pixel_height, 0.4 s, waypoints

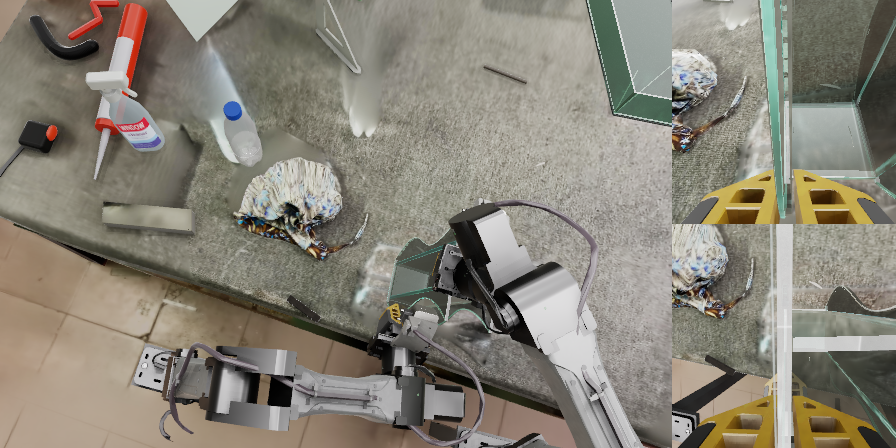R 171 771 170, -16 92 35, 95 24 -21, 5. L 113 957 130, 8 44 89, 94 26 -21, 5. Camera 1051, 0 96 30, 100 0 0

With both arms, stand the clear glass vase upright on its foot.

R428256278512494472495 L402316086503493474495
